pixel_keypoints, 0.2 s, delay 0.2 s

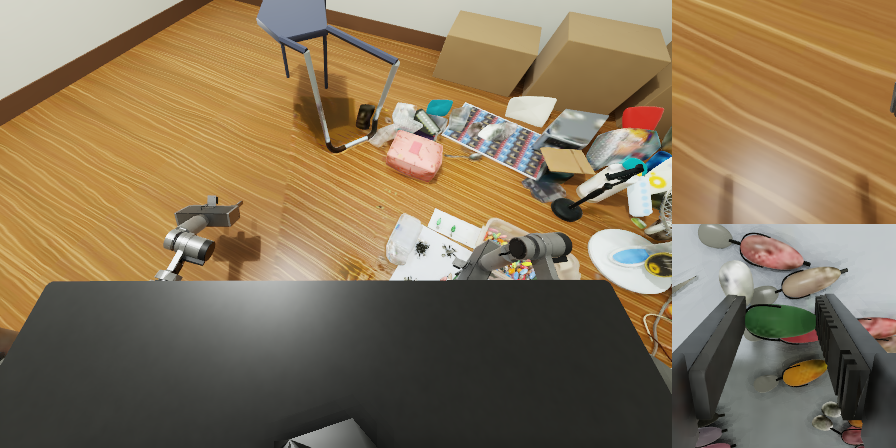R 406 183 774, 1 42 91, 62 -71 32, 27. L -401 -77 844, -1 -38 92, 100 1 2, 92. Base. Camera 833, 1 -46 -89

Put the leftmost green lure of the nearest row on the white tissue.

R629521567611545561614531557 L376485500407469500377469500 B500500500
